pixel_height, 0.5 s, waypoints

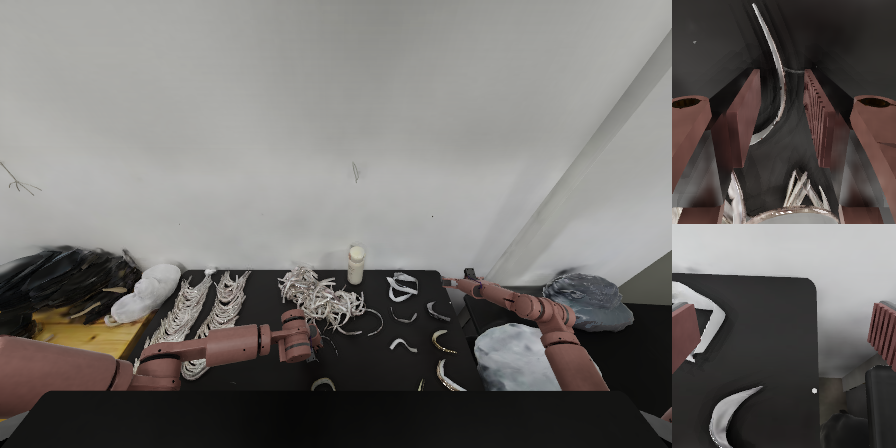R 446 726 517, -2 68 73, 100 -1 3, 81. L -83 863 311, 6 99 13, -95 10 -30, 24. Base. Camera 884, 0 66 75, 100 0 0

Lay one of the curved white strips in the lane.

L312351018500500500501 B500500500
